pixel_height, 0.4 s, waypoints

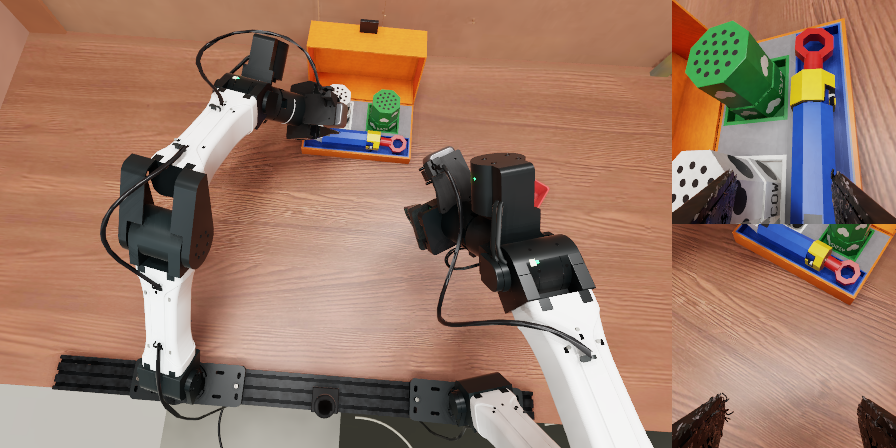R 147 594 230, -29 77 57, 90 1 44, 64. L 1 709 454, 75 64 19, -9 38 -92, 45. Camera 814, 1 95 32, 100 -1 0

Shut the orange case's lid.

R428204220500500500501 L335118109499501501501
